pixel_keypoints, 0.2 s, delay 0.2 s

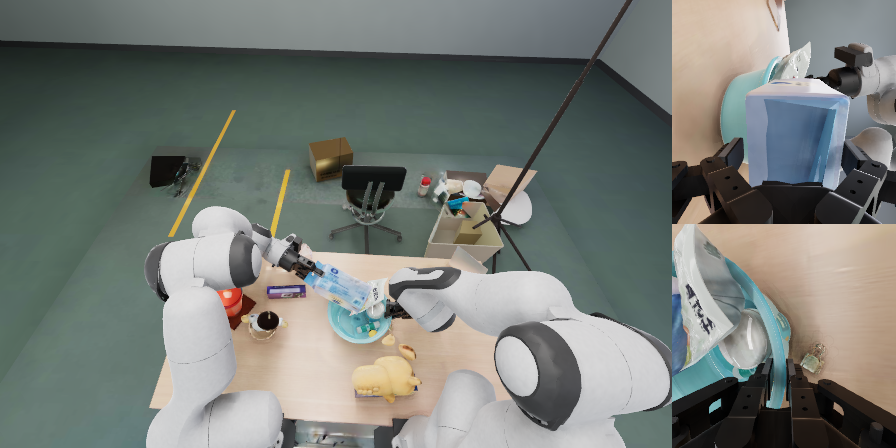R 188 314 1011, -43 52 74, 89 38 26, 12. L -53 196 1038, 86 49 -13, 17 -51 -84, 84. Camera 1064, 2 -63 -78

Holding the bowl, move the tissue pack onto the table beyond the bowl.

R576619500551634501557637499 L459557505489572498486589507
